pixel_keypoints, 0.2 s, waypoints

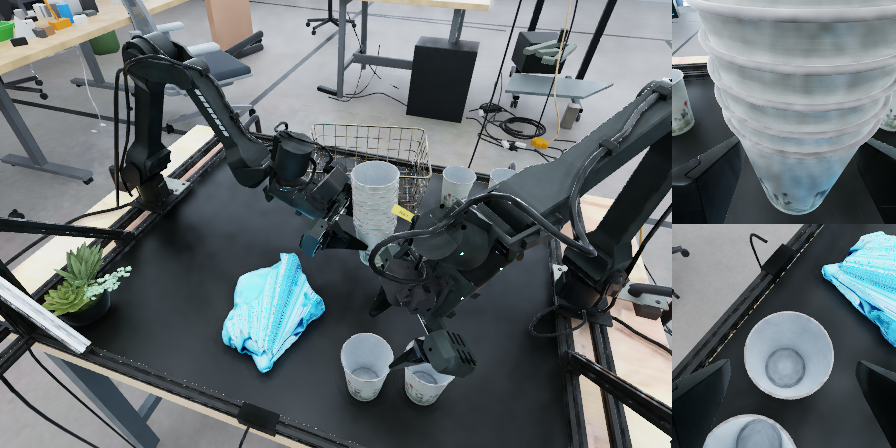R 69 153 527, -61 68 40, -26 -65 72, 79. L 58 17 686, 86 49 -11, -43 60 -68, 65. Camera 593, 0 -74 -67

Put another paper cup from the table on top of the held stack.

R614585500564719497538623502 L475465500524535503541494498
